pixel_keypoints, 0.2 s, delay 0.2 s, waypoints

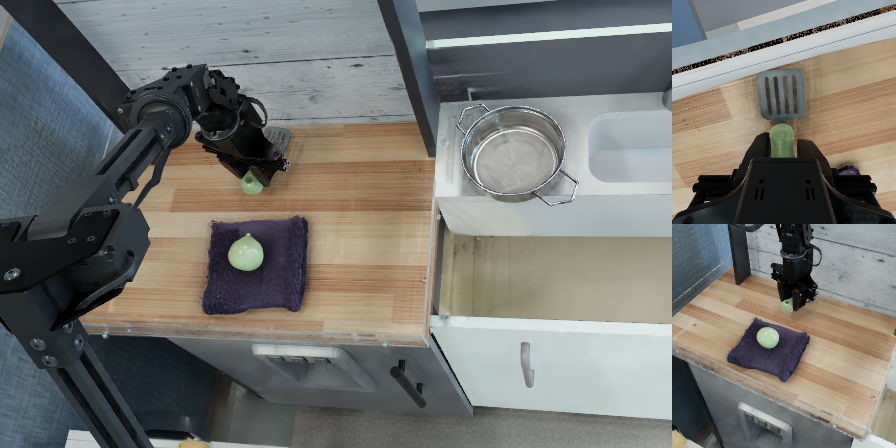R -86 -57 804, 27 41 87, 89 25 -39, 22. Camera 686, -27 -41 -87

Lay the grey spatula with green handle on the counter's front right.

R372324473406413475434424478
